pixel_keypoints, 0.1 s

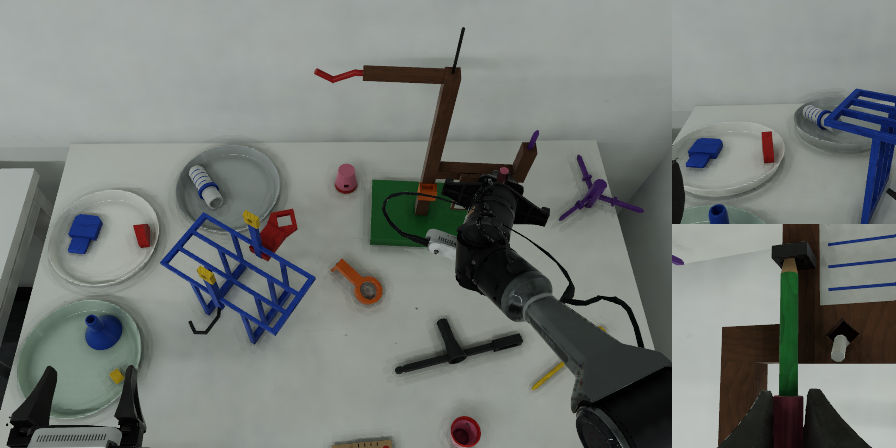R 240 -63 874, 32 -47 82, -93 -32 18, 11. L -293 185 716, -2 -82 57, 100 -1 2, 89. Camera 912, 0 -50 -87

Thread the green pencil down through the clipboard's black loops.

R651498508665444509651437507 L232877500
